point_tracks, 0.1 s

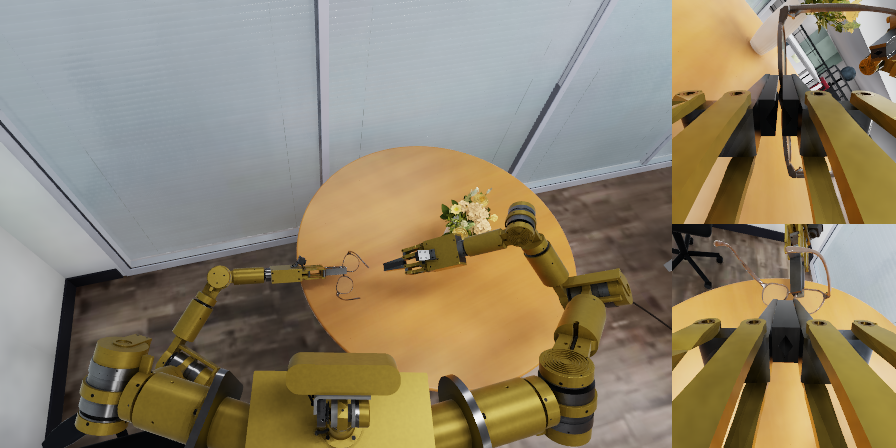R 156 124 1188, -73 27 63, -11 -95 28, 0. L 17 148 1310, 98 -4 22, 22 7 -97, 4. Camera 1294, 1 -55 -84
0: (425.3, 257.7, 1.113)
1: (390.0, 269.9, 1.185)
2: (389.0, 263.2, 1.191)
10: (304.1, 272.5, 1.284)
11: (342.1, 270.9, 1.298)
12: (340.4, 269.6, 1.322)

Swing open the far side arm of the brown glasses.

0: (431.4, 255.0, 1.098)
1: (397.9, 269.2, 1.177)
2: (396.8, 262.4, 1.183)
10: (307.9, 260.6, 1.278)
11: (344.2, 266.1, 1.309)
12: (342.3, 264.1, 1.328)
